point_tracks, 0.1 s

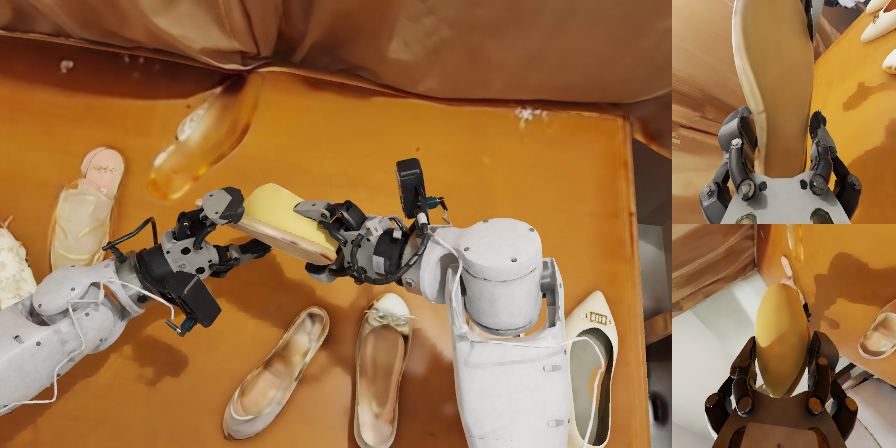R -34 11 733, -80 -19 56, 22 78 58, 71. L -109 -2 783, 89 -45 4, 32 69 65, 73. Camera 911, 0 -38 -92
0: (392.5, 254.2, 0.665)
1: (298.4, 202.7, 0.707)
2: (317.1, 260.5, 0.760)
10: (168.5, 264.0, 0.779)
11: (266.0, 246.4, 0.814)
12: (236.7, 196.5, 0.753)

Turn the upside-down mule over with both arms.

0: (392.8, 253.9, 0.667)
1: (303.3, 215.9, 0.720)
2: (313.6, 248.1, 0.749)
10: (168.5, 263.9, 0.779)
11: (261.2, 238.4, 0.803)
12: (242.2, 205.9, 0.764)
